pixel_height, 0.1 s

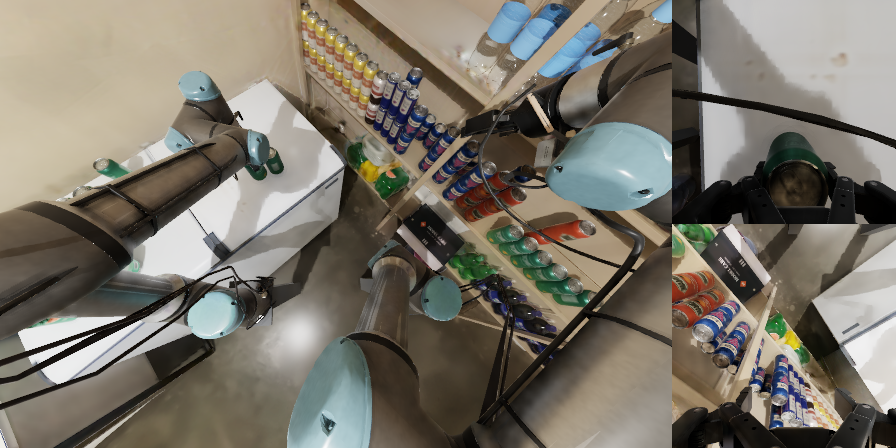R 342 347 316, -3 89 46, -100 0 -6, 88. L -308 651 424, 0 100 1, -65 0 76, 63. Camera 768, 3 96 27, 100 -3 0

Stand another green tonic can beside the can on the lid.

L256165100500500500460
